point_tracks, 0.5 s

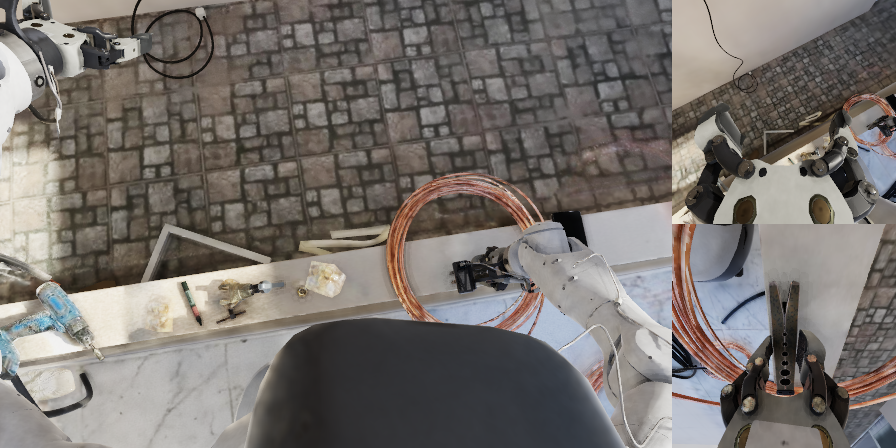R 344 116 1163, -26 27 93, -15 -96 23, 34. L -297 -254 624, 25 -60 76, 95 31 -6, 120. Camera 1194, 0 -24 -97
0: (511.0, 263.3, 1.052)
1: (483.7, 284.4, 1.157)
2: (478.7, 261.8, 1.170)
10: (35.2, 56.3, 0.533)
11: (153.6, 40.4, 0.620)
12: (52.5, 8.7, 0.629)

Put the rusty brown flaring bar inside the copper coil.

0: (508.3, 265.1, 1.068)
1: (480.2, 278.7, 1.177)
2: (478.4, 270.5, 1.182)
